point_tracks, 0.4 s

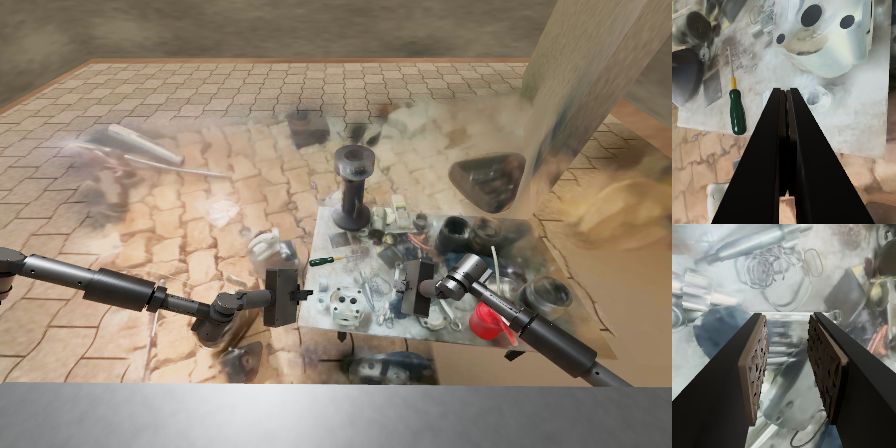R 212 203 874, -13 21 97, 21 -95 23, 22. L -88 212 845, 51 14 85, -1 99 -15, 0. Base. Camera 920, 0 -67 -74
0: (417.8, 288.1, 0.757)
1: (401.1, 293.9, 0.869)
2: (403.1, 280.8, 0.878)
10: (281.3, 295.8, 0.744)
11: (307.6, 295.7, 0.844)
12: (307.8, 289.1, 0.847)
base: (0.000, 0.000, 0.000)

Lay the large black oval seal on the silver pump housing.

0: (422.1, 282.9, 0.758)
1: (405.6, 292.3, 0.866)
2: (408.3, 277.0, 0.880)
10: (278.6, 295.3, 0.730)
11: (305.8, 296.2, 0.829)
12: (306.0, 289.5, 0.833)
base: (0.000, 0.000, -0.001)
